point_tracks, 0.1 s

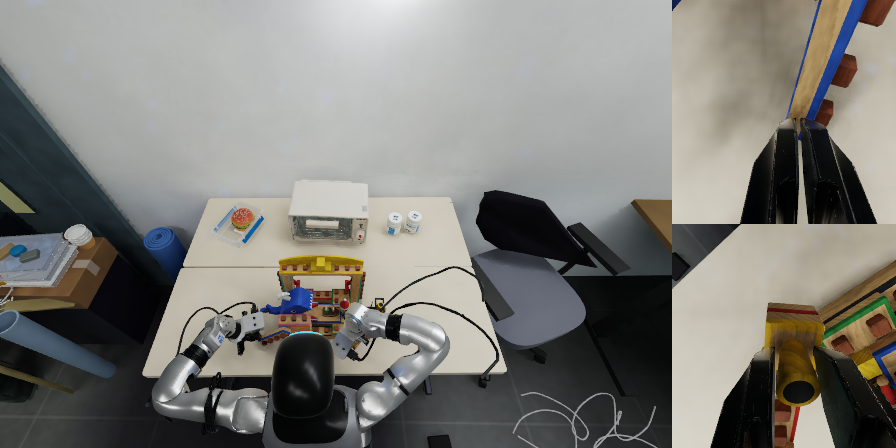R 54 337 913, 0 64 77, -81 -46 38, 21. L -243 354 969, 48 44 76, 27 75 -60, 2. Camera 1030, 1 -63 -78
0: (356.4, 321.9, 0.821)
1: (360.1, 341.9, 0.905)
2: (348.7, 333.7, 0.921)
10: (230.7, 329.6, 0.878)
11: (259.2, 340.1, 0.962)
12: (258.4, 333.2, 0.976)

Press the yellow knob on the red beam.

0: (356.3, 321.8, 0.821)
1: (360.0, 341.9, 0.906)
2: (348.6, 333.7, 0.921)
